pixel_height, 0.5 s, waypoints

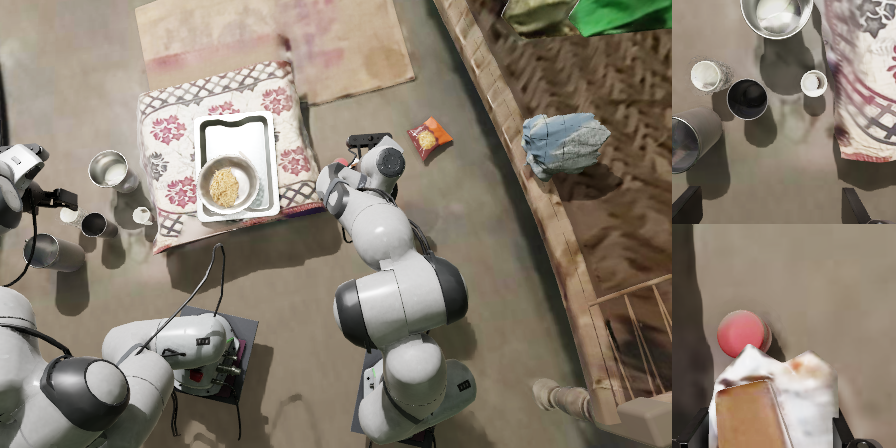R 75 1311 430, -14 96 25, 99 11 12, 72. L -655 1050 256, 0 100 -1, 99 0 10, 88. Camera 1461, 0 98 21, 100 0 0

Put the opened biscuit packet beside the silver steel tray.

R290175207499485501501 L057209411500500500501
